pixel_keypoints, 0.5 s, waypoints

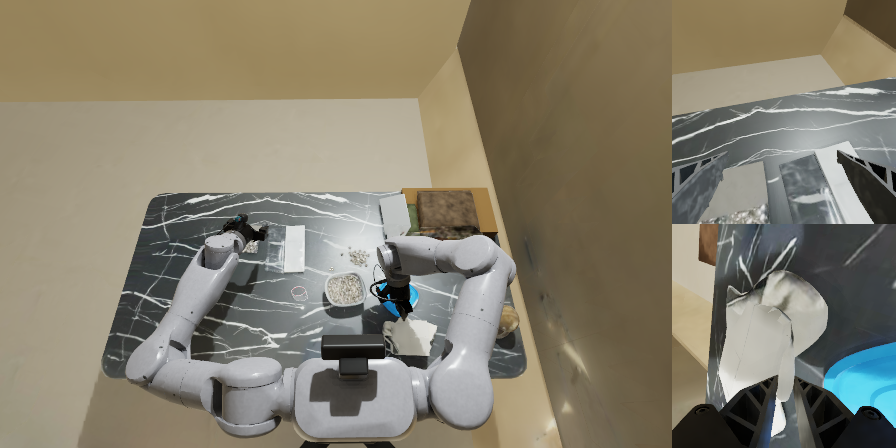R 223 312 1178, 18 88 45, -23 -40 89, 9. L -278 -2 1224, 19 -38 90, 97 20 -12, 83. Camera 1238, -1 -48 -88

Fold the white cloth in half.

R562598508567641513565636505
